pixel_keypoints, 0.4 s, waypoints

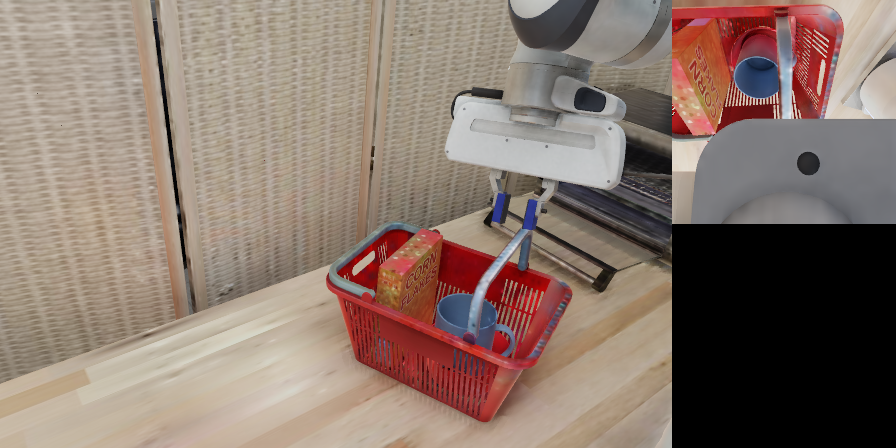R 215 -9 683, -16 97 18, 82 23 -53, 25. Camera 570, 2 -87 -49

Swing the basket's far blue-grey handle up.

R566327551542451597574466600
